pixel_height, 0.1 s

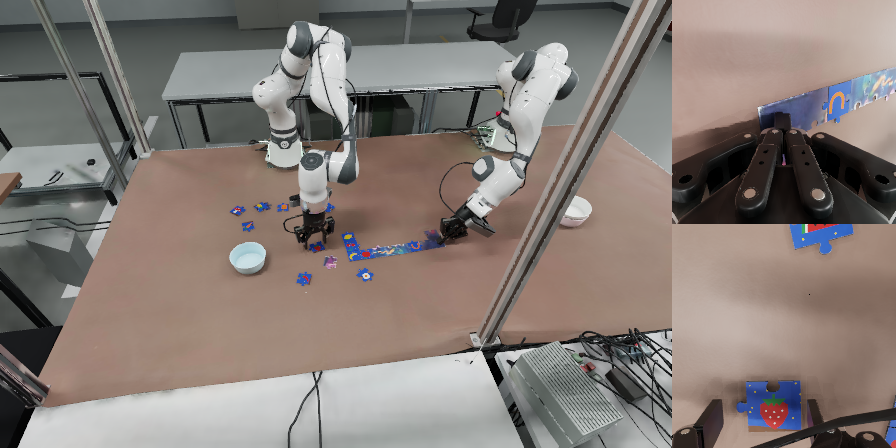R -72 967 937, 0 100 1, 91 0 40, 67. L 377 971 959, -56 82 -8, -82 -57 -11, 0. Camera 987, 0 68 73, 100 0 0

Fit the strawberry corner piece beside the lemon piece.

R316246011500500500499 L440241011500500500499
